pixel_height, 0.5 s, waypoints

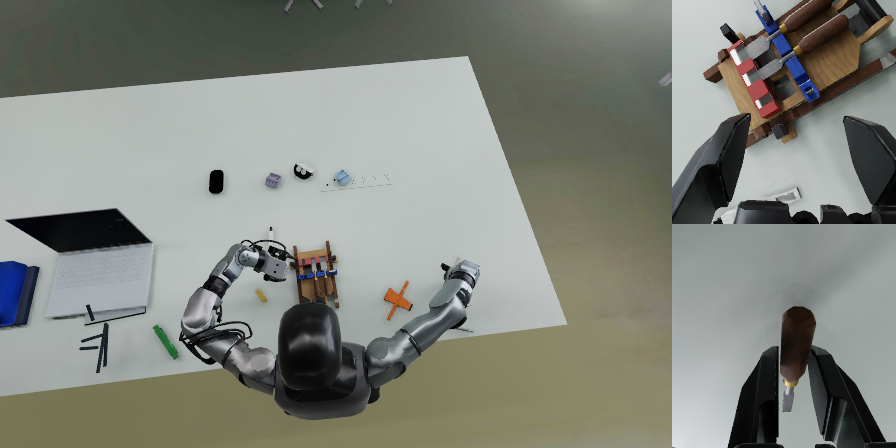R 366 1044 234, 8 98 16, -86 -2 51, 17. L -151 971 248, 61 79 -2, -36 26 -90, 62. Camera 1083, 0 93 38, 100 0 0

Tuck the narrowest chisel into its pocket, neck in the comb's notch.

R432271077505483505483 L275295088496512495501
